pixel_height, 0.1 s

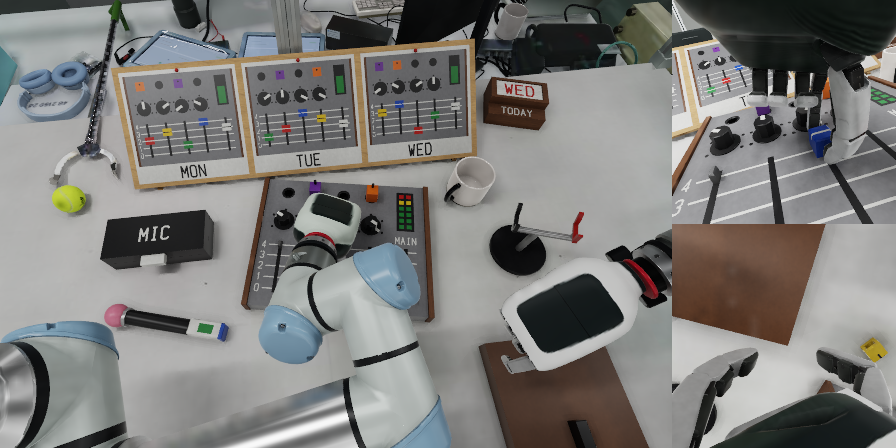R 307 629 89, 0 100 0, -93 0 -37, 49, tips 29 99 208, 31 161 208, 11 102 144, -14 105 142, -31 108 141. L 4 722 316, 0 100 1, 8 -1 100, 44, tips -31 94 213, -33 150 214, -14 98 148, 10 103 143, 26 109 141. Camera 779, 0 89 46, 100 0 0

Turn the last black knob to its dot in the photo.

R524351149500500500504i500499500 L339246058501500499509i500501500l500500500
